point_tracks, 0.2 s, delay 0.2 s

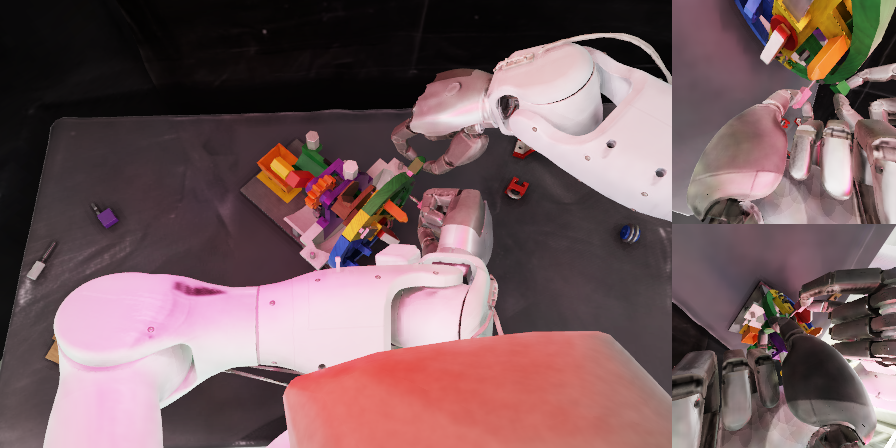R 122 -91 693, -12 44 89, 71 66 -23, 14, tips -43 -83 196, -42 -104 195, -25 -78 97, -5 -81 91, 14 -87 81. L 138 -18 691, -35 -36 86, 62 -78 -8, 9, tips -41 85 192, -42 103 192, -27 76 99, -5 79 94, 13 84 84. Camera 803, 0 -37 -93
0: (446.3, 108.0, 0.586)
1: (411.0, 154.6, 0.697)
2: (428.5, 169.4, 0.689)
3: (-0.043, -0.083, 0.196)
4: (-0.042, -0.104, 0.195)
5: (-0.025, -0.078, 0.097)
6: (-0.005, -0.081, 0.091)
7: (0.014, -0.087, 0.081)
10: (481.0, 244.4, 0.587)
11: (437.0, 203.6, 0.690)
12: (424.2, 219.3, 0.692)
13: (-0.041, 0.085, 0.192)
14: (-0.042, 0.103, 0.192)
15: (-0.027, 0.076, 0.099)
16: (-0.005, 0.079, 0.094)
17: (0.013, 0.084, 0.084)

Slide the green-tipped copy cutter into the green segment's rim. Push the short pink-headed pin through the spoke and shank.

0: (443.4, 112.8, 0.588)
1: (412.2, 162.0, 0.697)
2: (422.4, 170.6, 0.692)
5: (-0.025, -0.078, 0.096)
10: (481.0, 244.4, 0.587)
11: (434.9, 206.2, 0.690)
12: (426.2, 217.0, 0.692)
15: (-0.026, 0.076, 0.099)
